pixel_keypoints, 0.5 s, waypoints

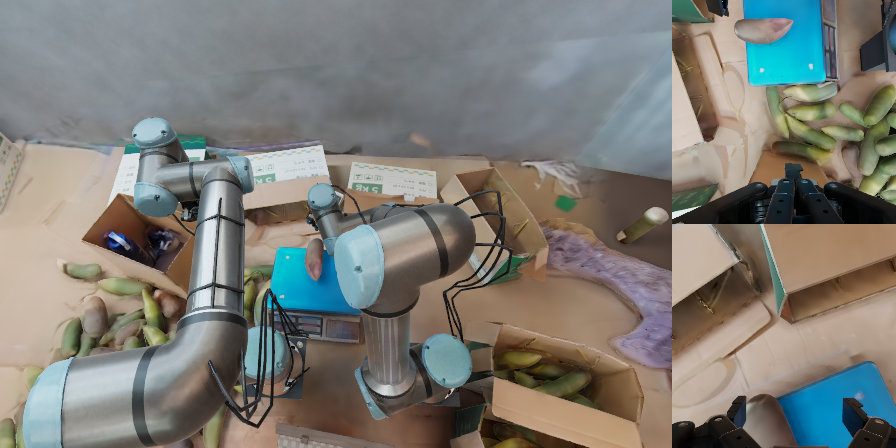R -22 34 1218, 5 35 93, 89 41 -21, 87. L -360 -22 970, 1 52 86, -15 85 -51, 1. Camera 1272, -1 -51 -86

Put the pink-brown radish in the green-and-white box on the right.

R473529477462541473490546487 L353449500368491502369485498
